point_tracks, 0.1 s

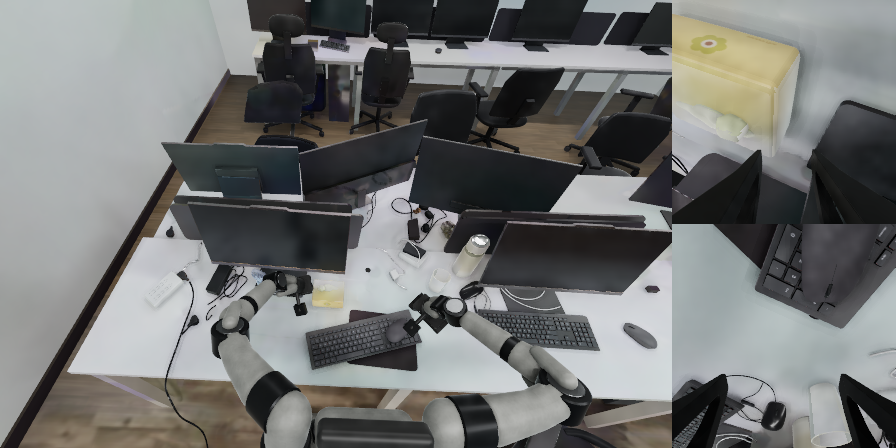R 325 336 1075, 12 55 83, -63 -60 49, 82. L -115 259 1214, 32 29 91, -94 25 25, 35. Camera 1176, 3 -64 -77
0: (431.5, 307.2, 0.976)
1: (438.0, 328.9, 1.050)
2: (415.8, 307.4, 1.100)
10: (294.5, 285.0, 1.105)
11: (301.4, 289.3, 1.220)
12: (313.8, 286.6, 1.207)

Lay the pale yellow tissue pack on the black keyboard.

0: (431.5, 307.3, 0.976)
1: (438.1, 329.0, 1.050)
2: (415.7, 307.3, 1.100)
10: (292.4, 283.6, 1.108)
11: (301.7, 288.1, 1.222)
12: (312.2, 286.0, 1.208)
